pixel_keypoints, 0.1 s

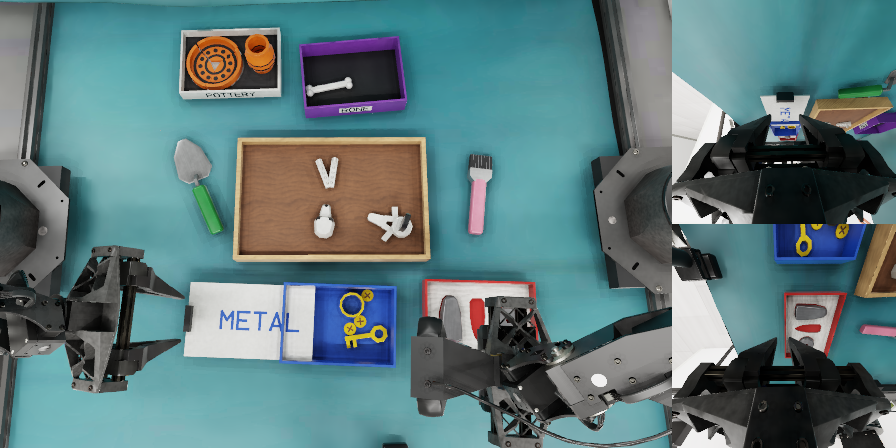R 186 171 577, -3 23 97, 5 -97 23, 19. L -204 115 575, 50 20 84, 4 -98 20, 47. Camera 673, 0 -20 -98

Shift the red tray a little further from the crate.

R692717520654726518653683515 L239636500337596501330686500
